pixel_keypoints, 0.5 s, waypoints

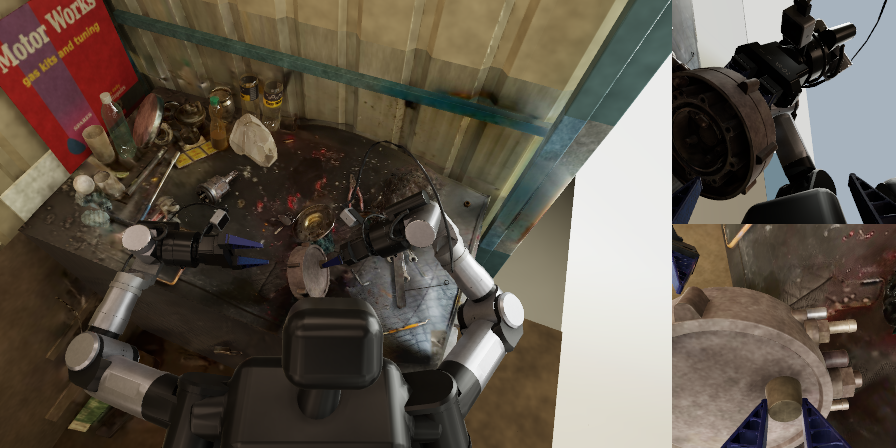R -22 101 1070, -81 31 50, 48 -15 87, 23. L -178 71 997, 100 1 1, 1 -46 -89, 97. Camera 1097, 2 -55 -83

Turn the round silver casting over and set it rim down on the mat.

R515544483486573519492570497 L375544505422530511428557503
